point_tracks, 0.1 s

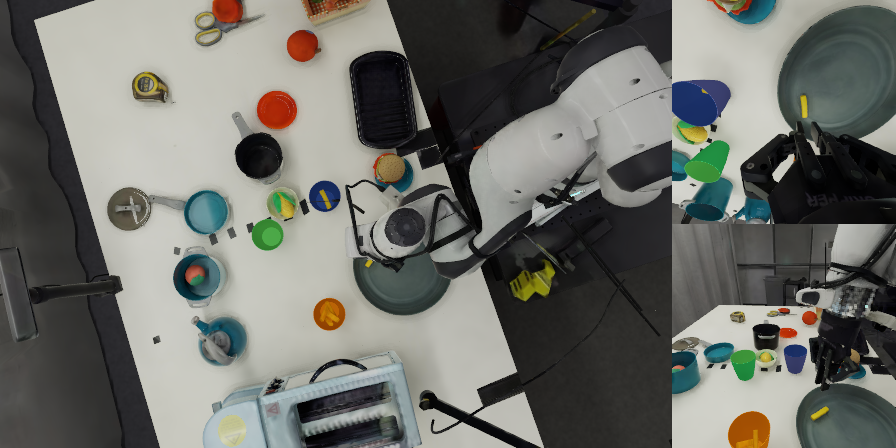R 87 69 1260, -10 18 98, 75 66 -5, 19. Camera 1369, 0 -8 -100
0: (382.2, 245.8, 1.143)
1: (366.5, 247.6, 1.261)
2: (378.8, 258.6, 1.260)

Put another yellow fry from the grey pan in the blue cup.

0: (385.1, 248.6, 1.168)
1: (368.2, 254.3, 1.284)
2: (381.9, 263.3, 1.282)
